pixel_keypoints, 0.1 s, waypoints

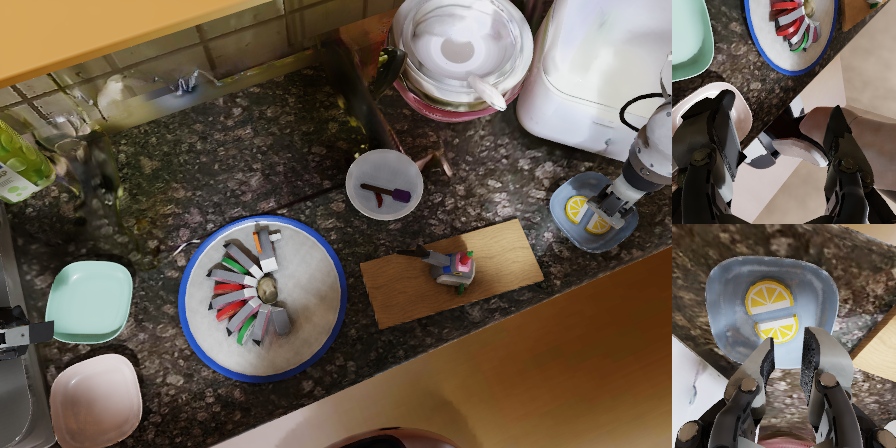R 421 -21 781, 7 41 91, -76 61 -22, 20. L -356 126 597, 67 -2 74, 73 -17 -67, 62. Camera 812, 0 -33 -94

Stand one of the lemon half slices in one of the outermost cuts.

R807424511779469510761494508 L105691500211658503191660498
